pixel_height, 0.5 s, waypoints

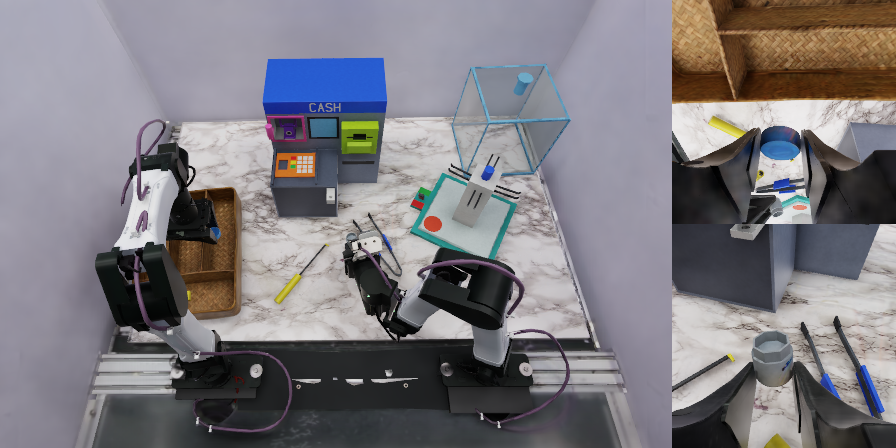R 30 891 446, -26 8 96, 96 -4 27, 27. L -310 830 447, -7 100 -2, -9 1 100, 31. Camera 979, -1 87 49, 100 1 0

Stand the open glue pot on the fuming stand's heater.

R388231092499539505473 L183240102501497522469
